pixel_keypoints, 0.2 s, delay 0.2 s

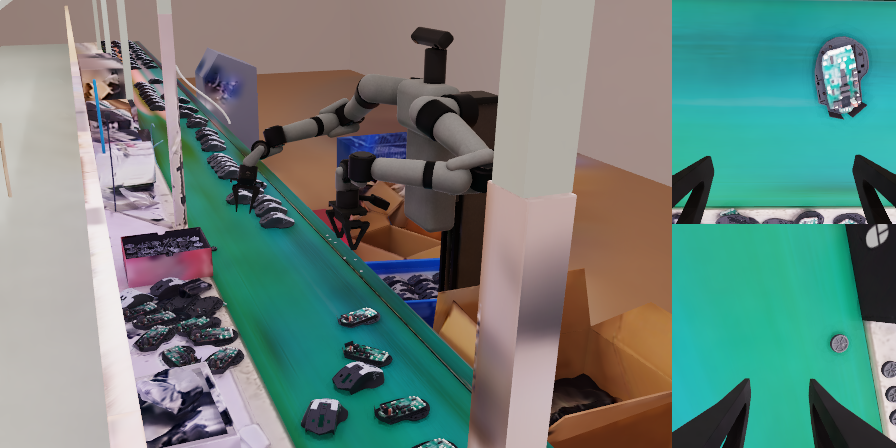R -286 -46 2201, -13 99 1, -98 -12 -13, 37. L 27 39 1806, -1 95 33, 37 31 -88, 89. Camera 842, 0 -94 -34

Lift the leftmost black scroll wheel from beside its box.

R408426502411487499391480504 L511455500518533502504514498
